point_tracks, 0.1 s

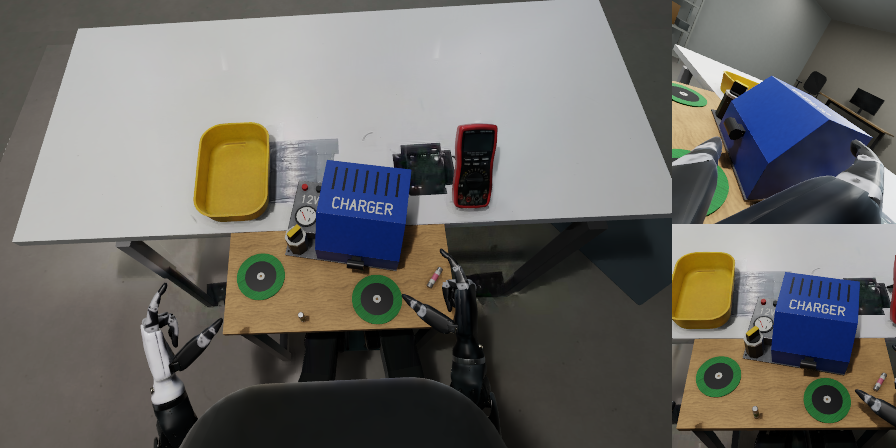R 162 95 763, -77 -59 22, 56 -80 -21, 95, tips -4 60 170, -4 170 174, -16 96 119, -34 97 119, -51 98 109. L -243 136 702, 60 -78 18, -71 -63 -31, 95, tips -16 66 170, -18 177 172, 1 103 121, 22 107 121, 38 109 117. Camera 853, -5 -40 -91
0: (479.3, 317.3, 0.736)
1: (405.6, 299.4, 0.775)
2: (443.0, 250.9, 0.751)
3: (-0.004, 0.060, 0.170)
4: (-0.004, 0.170, 0.174)
5: (-0.016, 0.096, 0.119)
6: (-0.034, 0.097, 0.119)
7: (-0.051, 0.098, 0.109)
10: (144.5, 363.1, 0.681)
11: (164.3, 284.4, 0.684)
12: (220.0, 322.6, 0.721)
13: (-0.016, 0.066, 0.170)
14: (-0.018, 0.177, 0.172)
15: (0.001, 0.103, 0.121)
16: (0.022, 0.107, 0.121)
17: (0.038, 0.109, 0.117)

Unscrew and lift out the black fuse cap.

10: (144.6, 357.3, 0.681)
11: (178.7, 286.9, 0.694)
12: (213.0, 313.7, 0.717)
13: (-0.015, 0.075, 0.171)
14: (-0.017, 0.166, 0.176)
